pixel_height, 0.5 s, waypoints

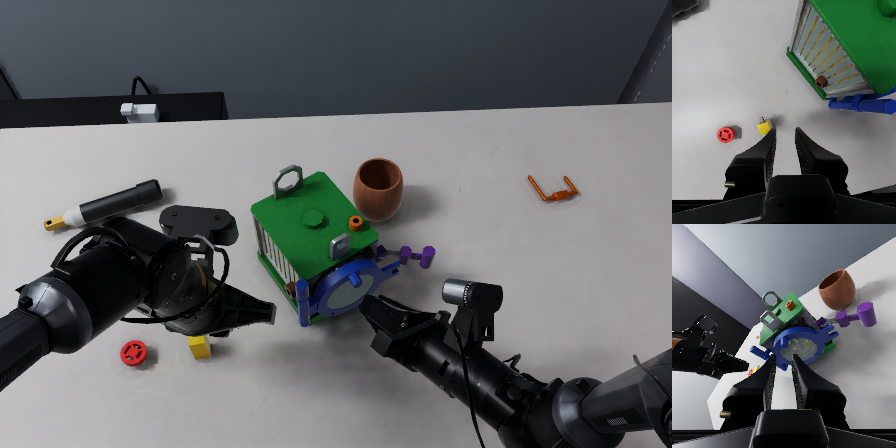R 50 605 319, -66 24 72, 62 71 34, 21. L -140 617 311, 8 96 26, 99 -4 -14, 24. Camera 719, 0 81 59, 100 0 0

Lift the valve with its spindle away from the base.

R379307114500500500499 L201330074492472503499
